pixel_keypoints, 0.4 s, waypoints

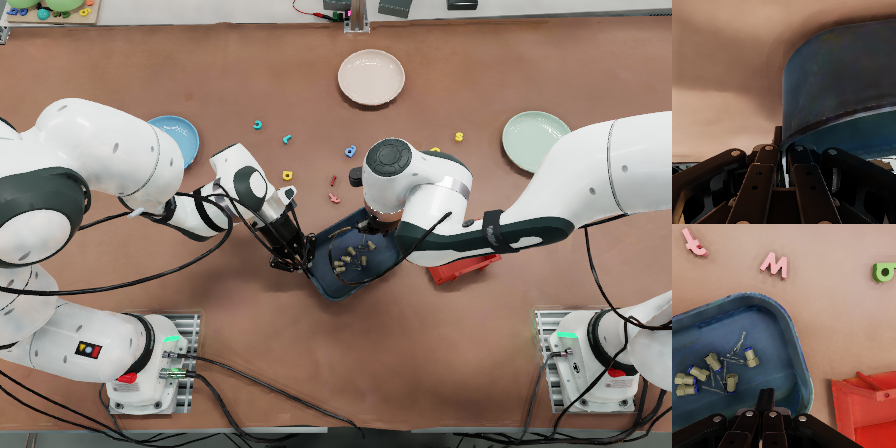R 115 18 950, 10 33 94, 98 -22 -2, 2. L -67 119 992, 47 77 42, 85 -53 1, 5. Camera 1034, -2 -33 -94

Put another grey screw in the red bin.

R621505491613526494619524492 L447517500476570500470576500
